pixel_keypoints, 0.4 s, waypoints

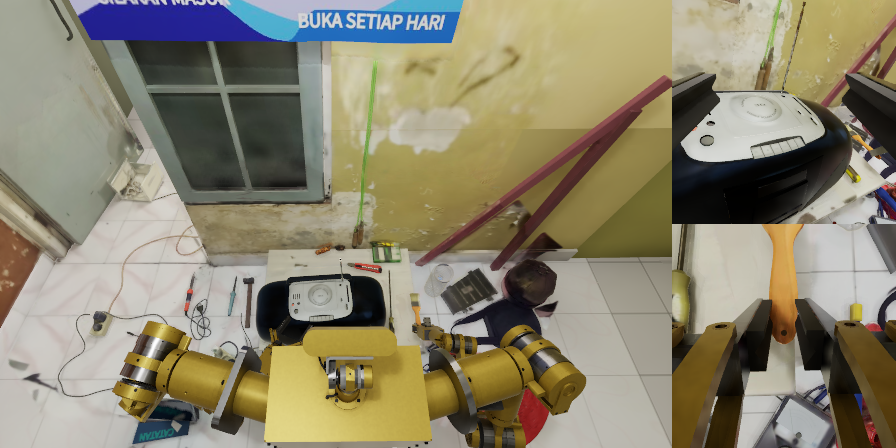R 365 445 1576, -1 13 99, 100 0 1, 18. L -128 355 1318, 49 -63 60, 85 22 -47, 87. Camera 1787, 1 -56 -83

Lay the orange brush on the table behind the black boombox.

R579630525567625521571623523 L446685500478653498453636502
